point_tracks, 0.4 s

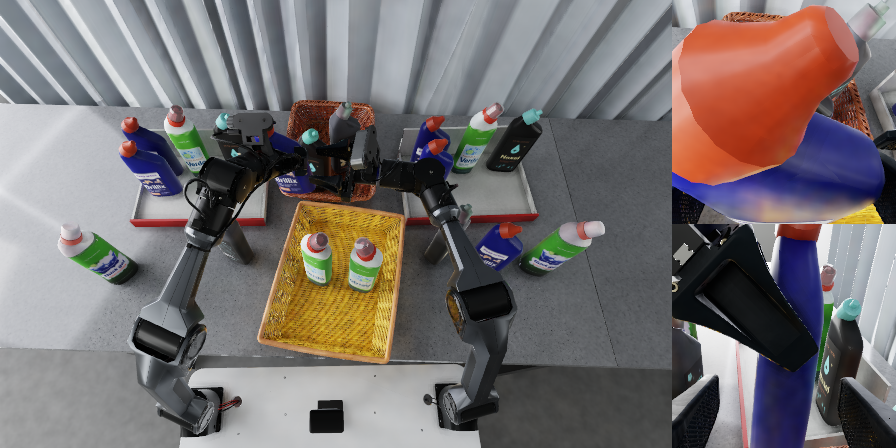R -36 -123 787, -98 -13 17, 19 -90 40, 64. L -109 -142 785, 24 -34 91, 97 5 -24, 87. Camera 926, 1 -44 -90
0: (376.1, 171.0, 0.766)
1: (314.2, 182.1, 0.770)
2: (322.7, 148.4, 0.804)
10: (258.3, 167.2, 0.676)
11: (307.9, 155.7, 0.772)
12: (259.4, 155.2, 0.798)

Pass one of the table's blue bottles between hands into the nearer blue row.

0: (427.0, 205.6, 0.747)
1: (363.4, 211.8, 0.777)
2: (377.7, 184.5, 0.824)
10: (238.6, 166.5, 0.652)
11: (281.7, 151.3, 0.752)
12: (250.7, 149.4, 0.766)
